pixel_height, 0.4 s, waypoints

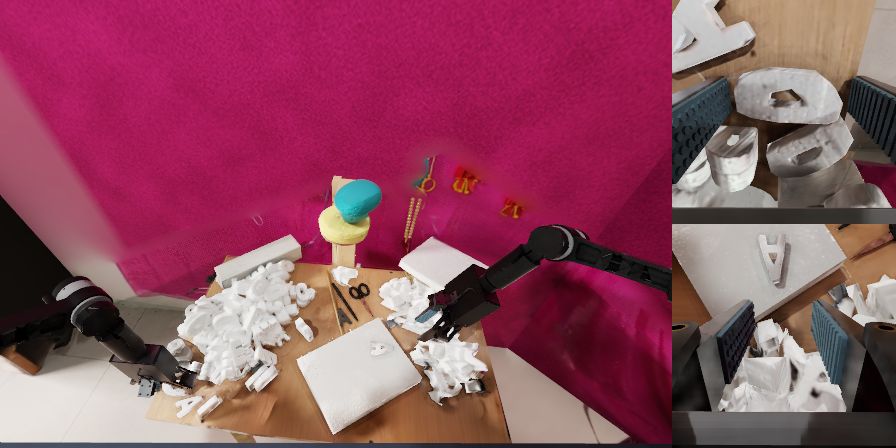R 214 709 391, -44 90 3, 7 0 100, 40. L -390 827 295, 1 100 4, -100 0 7, 74. Base. Camera 838, 0 68 73, 100 -1 0

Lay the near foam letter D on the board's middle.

R423328129500500500502 L174388015500501500484 B500500500
